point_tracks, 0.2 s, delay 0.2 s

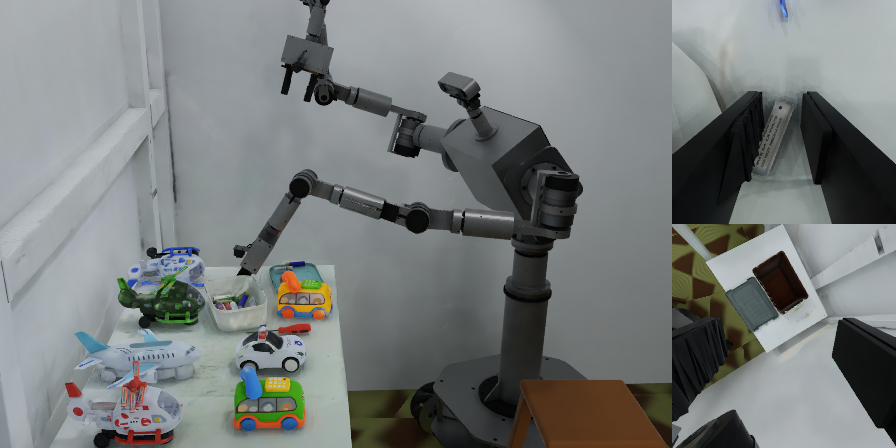R -121 -397 2237, -28 94 20, -86 -34 38, 72. L -238 146 1782, -53 78 32, 11 -31 94, 27. Camera 766, 0 -94 -34
0: (307.0, 55.2, 2.213)
1: (309.1, 98.0, 2.220)
2: (283.7, 89.8, 2.255)
10: (262.6, 246.0, 1.744)
11: (240.2, 280.4, 1.805)
12: (235.6, 288.0, 1.760)

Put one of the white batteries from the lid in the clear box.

0: (307.0, 55.1, 2.213)
1: (309.1, 98.0, 2.220)
2: (283.8, 89.8, 2.255)
10: (262.6, 246.0, 1.744)
11: (239.3, 281.9, 1.796)
12: (236.5, 286.5, 1.769)
